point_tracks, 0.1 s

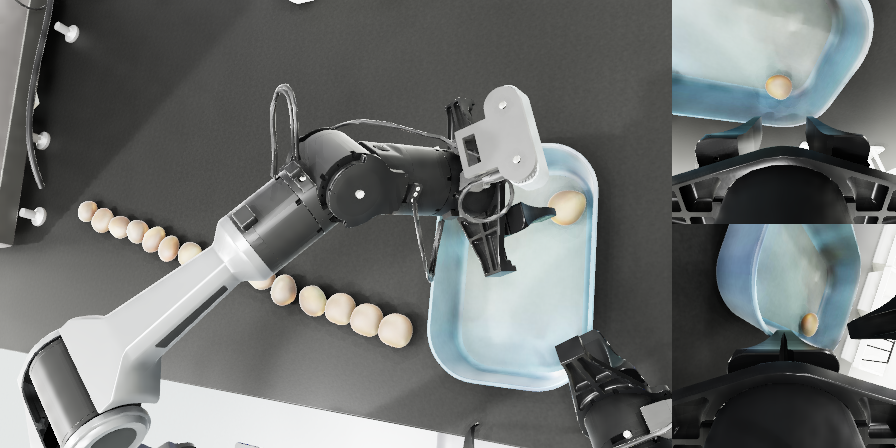R 231 110 579, 4 -55 83, -63 -67 -41, 0. L 187 -33 612, 84 2 54, -16 -95 28, 46. Camera 693, -52 -23 -83
0: (639.8, 461.4, 0.479)
1: (598.0, 353.4, 0.583)
2: (587.7, 340.4, 0.575)
10: (437.0, 182.5, 0.547)
11: (524.0, 157.4, 0.622)
12: (541.0, 221.7, 0.603)

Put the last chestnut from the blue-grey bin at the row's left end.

0: (639.7, 461.1, 0.479)
1: (597.9, 353.2, 0.583)
2: (587.6, 340.1, 0.575)
10: (447.0, 184.0, 0.549)
11: (534.6, 160.2, 0.622)
12: (552.0, 223.5, 0.602)
